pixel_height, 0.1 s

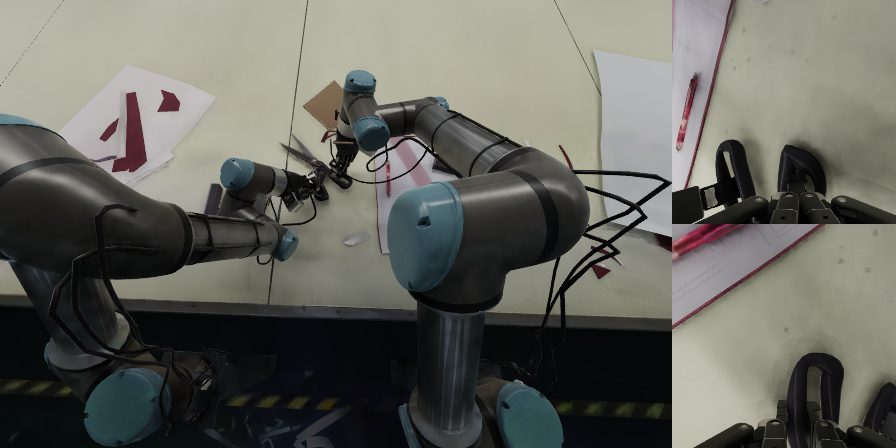R 16 757 517, -14 98 -15, -60 -20 -77, 18. L -59 761 450, 58 76 30, -68 65 -35, 0. Camera 782, 0 92 40, 100 0 0

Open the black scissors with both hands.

R344172020499491499482 L318192018499500500501
